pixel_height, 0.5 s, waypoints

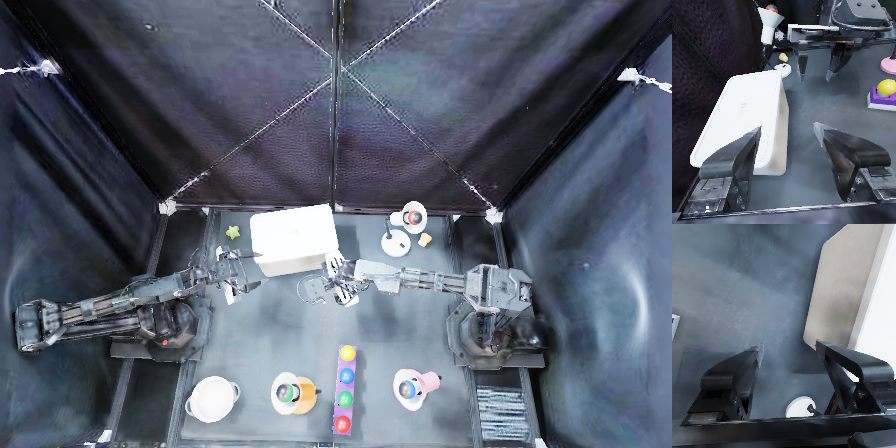R 10 1078 335, -35 92 16, -37 -29 88, 62. L -179 1002 351, 85 39 35, 30 20 -93, 62. Camera 1230, 2 90 44, 100 -3 0

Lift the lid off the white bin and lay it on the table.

R329255216512441497500 L257250237517511546500
